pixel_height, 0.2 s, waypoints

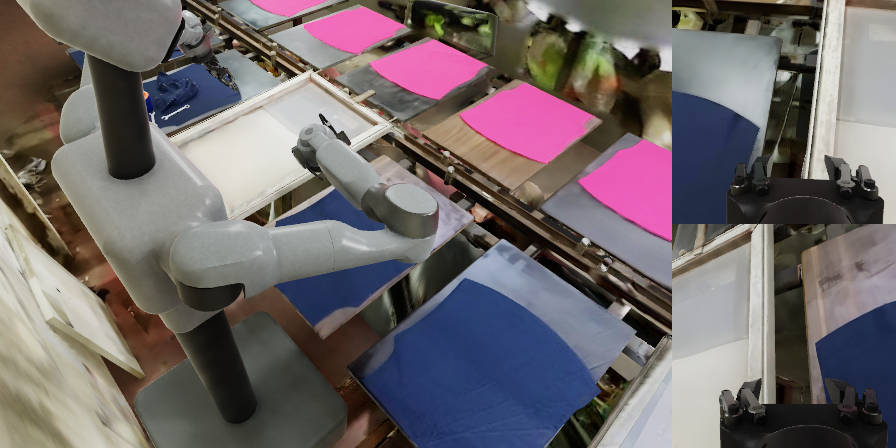R -19 887 1001, 6 78 63, 56 49 -66, 72. L -378 881 1442, 32 89 32, 72 -1 -69, 60. Camera 997, 0 75 66, 100 -1 0

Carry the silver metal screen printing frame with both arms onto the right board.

R315166096501502505498 L237091107500512500501
